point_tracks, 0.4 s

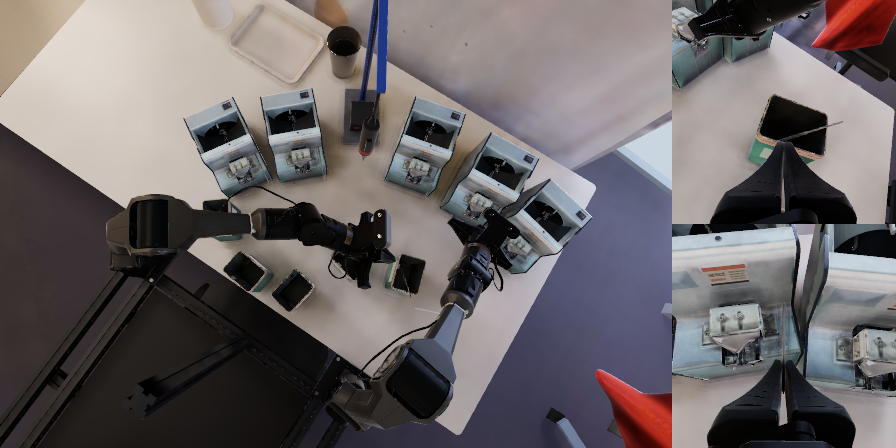R 352 12 903, 44 -38 81, 77 63 -11, 2. L 114 75 826, 74 34 58, -7 90 -44, 0. Camera 989, 1 -17 -98
0: (477.7, 251.5, 0.805)
1: (480.7, 226.2, 0.904)
2: (488.1, 232.1, 0.901)
10: (348.3, 241.4, 0.757)
11: (388.3, 263.1, 0.822)
12: (388.4, 254.4, 0.830)

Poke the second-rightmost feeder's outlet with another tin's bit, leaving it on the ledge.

0: (476.4, 250.8, 0.810)
1: (479.6, 225.8, 0.909)
2: (486.3, 231.2, 0.907)
10: (348.4, 241.4, 0.757)
11: (388.5, 263.1, 0.821)
12: (388.6, 254.5, 0.830)
